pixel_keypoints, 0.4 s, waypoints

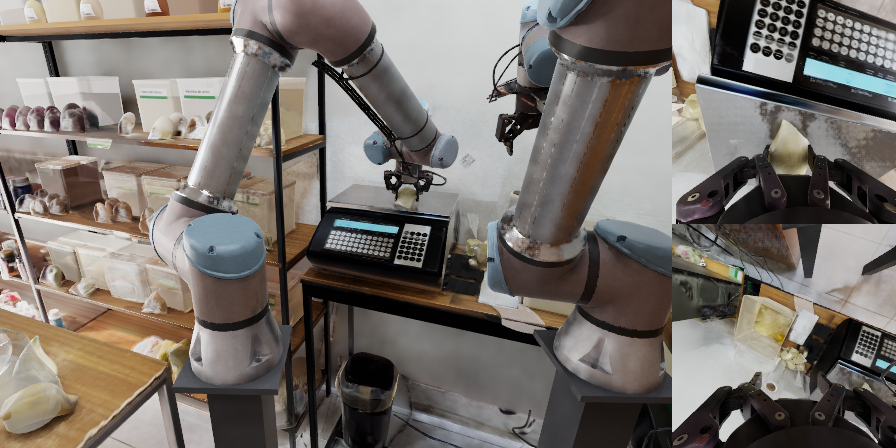R 456 -176 938, 23 71 66, -97 20 13, 88. L 215 -83 1214, 8 65 76, -99 -5 15, 57. Camera 578, 0 -93 -37

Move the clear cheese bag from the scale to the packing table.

R697320501713381501670397500 L571395474563442473575442478
